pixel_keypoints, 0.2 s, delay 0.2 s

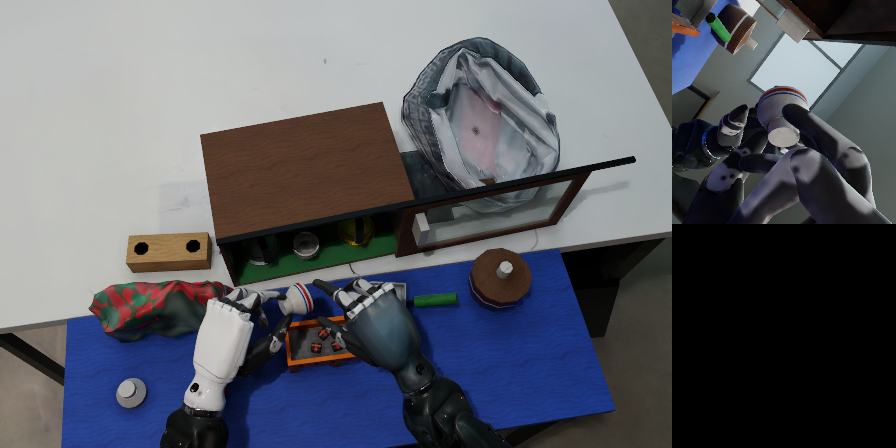R -21 108 848, -98 -5 17, -7 -78 -62, 59, tips -75 77 153, -81 151 162, -83 101 130, -110 121 131, -97 103 84. L -69 113 844, 96 -27 10, -21 -89 -41, 23, tips 65 98 154, 69 144 159, 74 111 130, 101 133 132, 88 112 84. Camera 957, 0 -46 -89

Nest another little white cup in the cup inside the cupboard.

R572628500487650502482585498t500501500i500499500 L368660502451608502457633495t500500500i500500500m500500500
